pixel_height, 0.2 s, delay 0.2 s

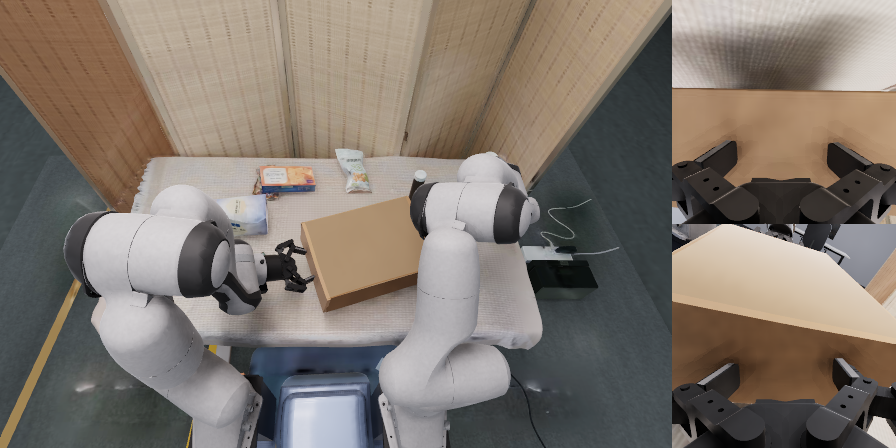R 293 993 619, -93 37 -6, -21 -40 89, 85. L -59 999 517, 86 41 31, -29 -10 95, 85. Camera 1125, 1 83 55, 100 -2 0

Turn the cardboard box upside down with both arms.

R416247070484497495500 L314270069488505497499
